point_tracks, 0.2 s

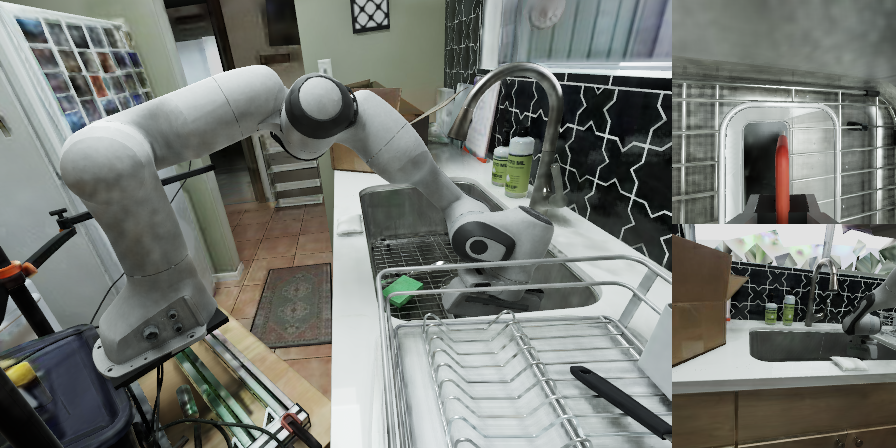R 323 233 742, -20 88 42, -98 -17 -10, 5. Camera 677, -12 -89 -44
0: (501.0, 284.2, 0.692)
1: (484.5, 327.9, 0.744)
2: (473.9, 326.4, 0.741)

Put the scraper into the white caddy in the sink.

0: (501.9, 283.7, 0.690)
1: (484.3, 327.3, 0.742)
2: (475.7, 326.0, 0.740)
